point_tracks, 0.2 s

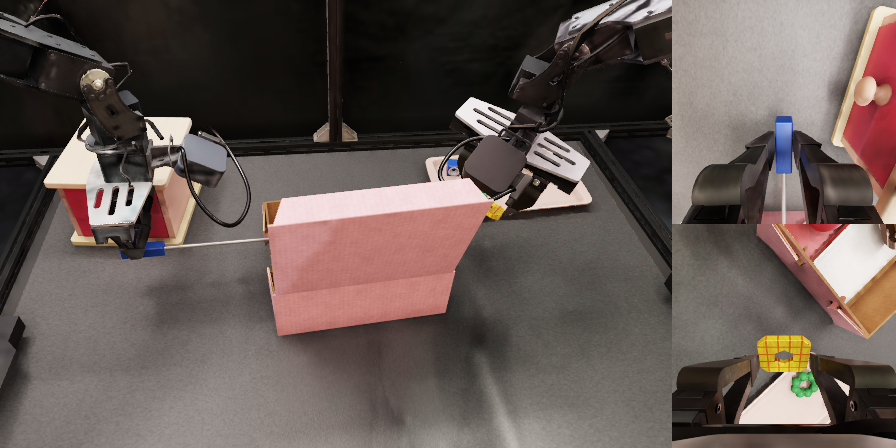R 189 -31 676, -16 63 76, -80 -53 27, 45. L -233 25 644, 0 73 69, -16 -68 72, 14. Camera 530, 0 -73 -69
0: (531.2, 123.8, 0.585)
1: (513.2, 212.7, 0.667)
2: (466.5, 185.1, 0.685)
10: (108.2, 163.6, 0.561)
11: (138.4, 235.7, 0.656)
12: (135.4, 256.0, 0.632)

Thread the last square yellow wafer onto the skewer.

0: (517.5, 107.2, 0.586)
1: (473.8, 191.8, 0.667)
2: (461.2, 181.6, 0.673)
10: (108.3, 163.6, 0.561)
11: (137.8, 239.7, 0.651)
12: (136.0, 251.8, 0.637)
